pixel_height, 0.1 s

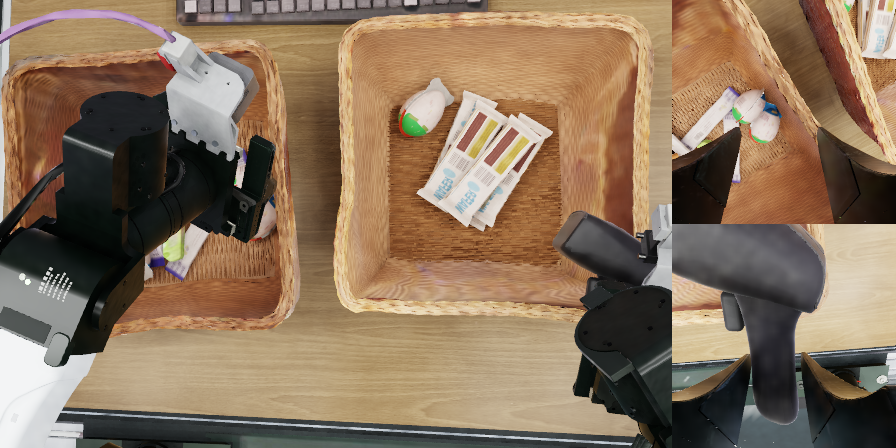R 179 619 -84, 3 92 40, 100 0 -10, 40. L -163 643 76, 37 78 50, 88 -12 -46, 62. Camera 855, -11 99 3, 99 11 0

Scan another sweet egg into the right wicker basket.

R616342236500500500460 L211197166495505492501
